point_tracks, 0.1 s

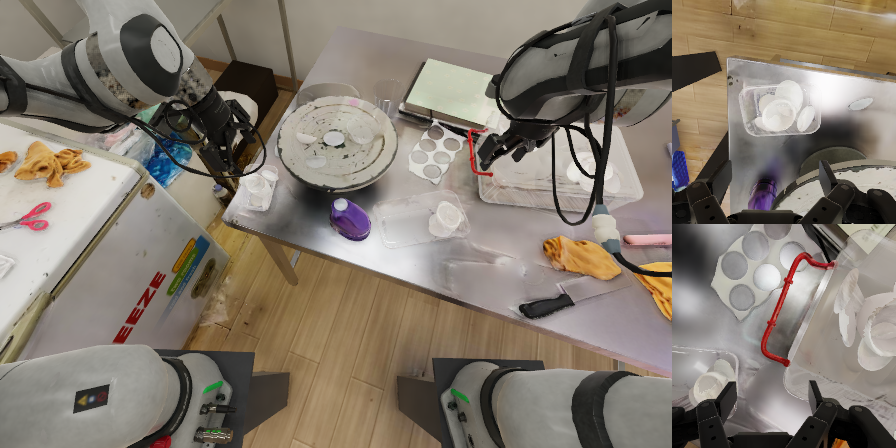R 364 -136 655, 1 42 91, 96 -26 11, 77. L -203 -149 668, 29 47 83, 21 -88 42, 89. Camera 688, -2 -44 -90
0: (531.4, 123.7, 0.546)
1: (479.7, 168.0, 0.650)
2: (518.7, 157.7, 0.660)
10: (212.9, 117.9, 0.568)
11: (254.6, 140.3, 0.691)
12: (238.5, 178.1, 0.645)

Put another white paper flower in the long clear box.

0: (546.0, 103.0, 0.545)
1: (492.2, 150.6, 0.649)
2: (532.6, 142.7, 0.657)
10: (212.9, 117.9, 0.568)
11: (254.7, 140.2, 0.691)
12: (238.5, 178.3, 0.645)
